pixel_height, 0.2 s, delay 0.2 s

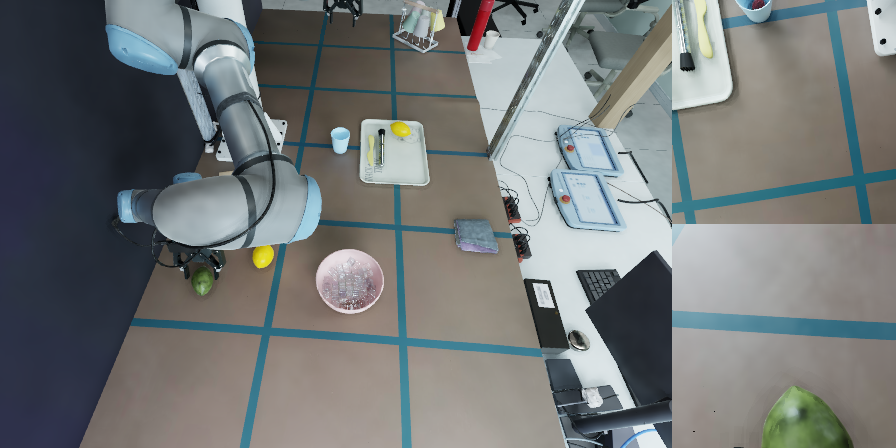R -404 975 468, -1 83 -56, -100 0 2, 87. L 32 659 1401, 0 100 0, -96 0 27, 87. Camera 1013, 1 82 57, 100 -1 0

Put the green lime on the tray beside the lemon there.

R203280033500500500501 L343025353500500500501
